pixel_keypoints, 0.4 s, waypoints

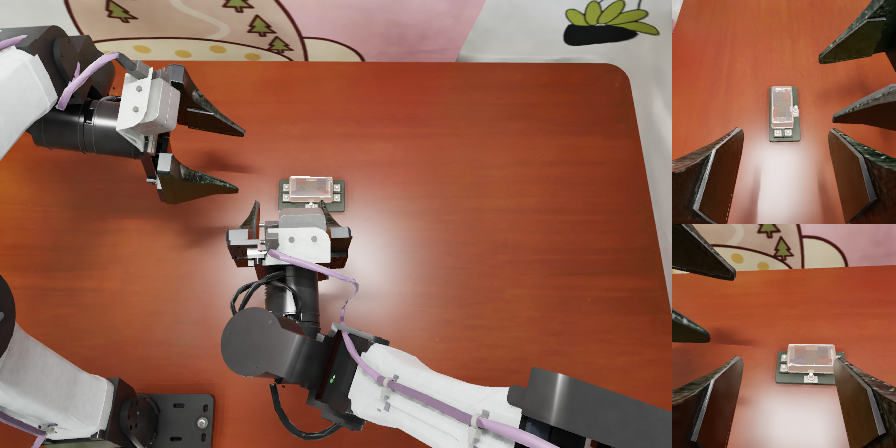R -57 -18 573, -6 -94 35, 99 -3 10, 74. L -125 -80 564, 97 10 23, -4 97 -25, 70. Camera 675, 0 -24 -97

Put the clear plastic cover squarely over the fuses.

R468634505434486512507488501 L289380500392457499399348501
